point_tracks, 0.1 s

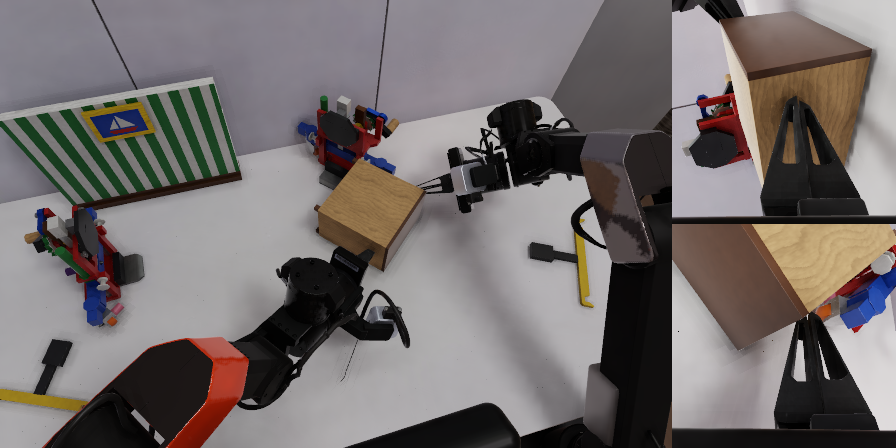R 139 -58 743, -90 19 40, -22 -98 -3, 0. L 50 48 679, 53 -47 70, -21 73 65, 0. Camera 663, 0 -52 -85
0: (490.5, 173.3, 0.695)
1: (418.7, 195.6, 0.744)
2: (416.2, 184.1, 0.743)
10: (325.8, 300.8, 0.594)
11: (366.2, 259.1, 0.685)
12: (369.5, 250.3, 0.672)

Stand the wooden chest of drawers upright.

0: (485.6, 178.8, 0.691)
1: (413.8, 202.7, 0.736)
2: (411.0, 191.2, 0.735)
10: (327.2, 300.5, 0.598)
11: (367.0, 258.4, 0.688)
12: (370.2, 249.7, 0.675)
